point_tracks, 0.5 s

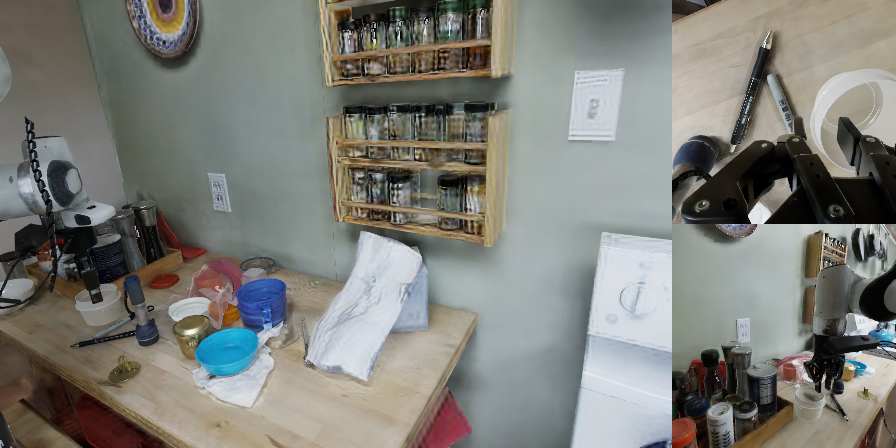R -532 156 958, 10 93 35, -57 -24 78, 32. Camera 517, -8 -94 -34
0: (79.0, 245.1, 0.915)
1: (97.4, 299.1, 0.937)
2: (94.0, 290.4, 0.978)

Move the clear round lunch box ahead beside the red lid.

0: (86.9, 259.7, 0.933)
1: (102.2, 310.0, 0.966)
2: (100.9, 306.4, 0.982)
